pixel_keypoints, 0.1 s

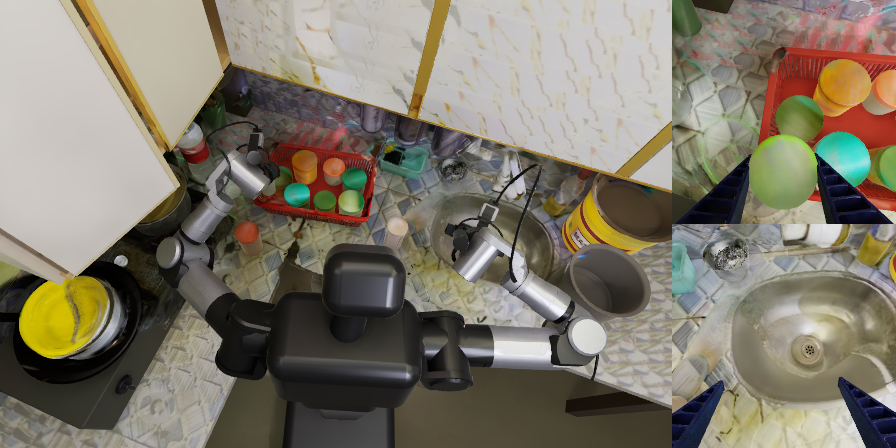R 409 31 1190, 29 -20 94, 90 39 -20, 103. L -227 -171 1272, 2 -21 98, 100 5 -1, 55. Camera 1269, 1 -47 -88

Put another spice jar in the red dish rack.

R638531500 L421427504435421503424421503
